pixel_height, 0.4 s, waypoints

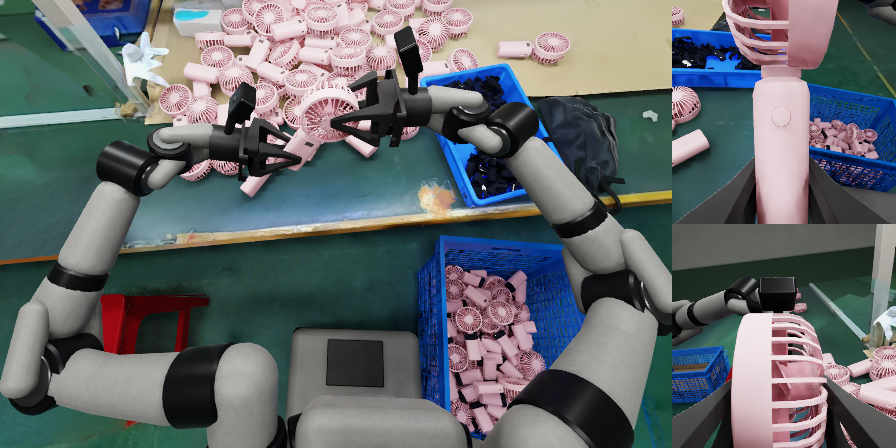R -4 363 330, -100 -3 -7, -7 11 99, 47. L -79 446 315, 95 31 5, 9 -10 -99, 28. Camera 678, -1 93 38, 100 2 0

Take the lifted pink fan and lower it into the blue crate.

R337110315500500499456 L296154232501501500539
